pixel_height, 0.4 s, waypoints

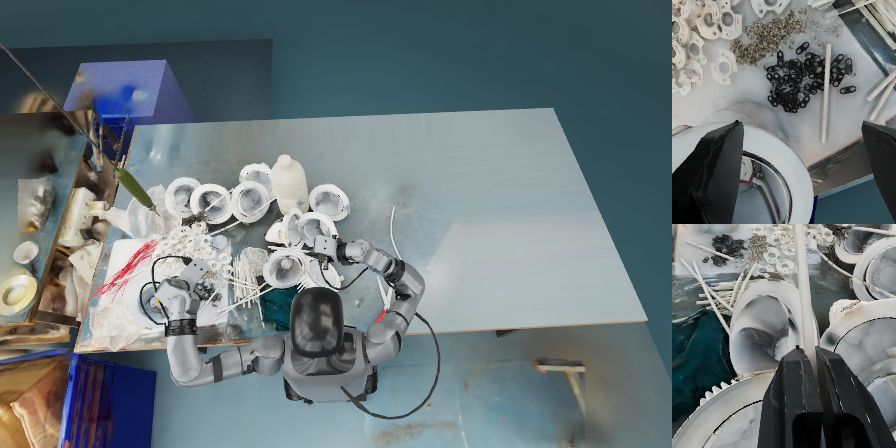R -82 971 405, -87 45 17, 11 -16 98, 5. L -416 991 304, -9 93 35, 81 27 -52, 64. Camera 1151, 0 89 46, 100 0 0

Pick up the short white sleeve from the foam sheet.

R328243166498538512495 L199287137490495513480
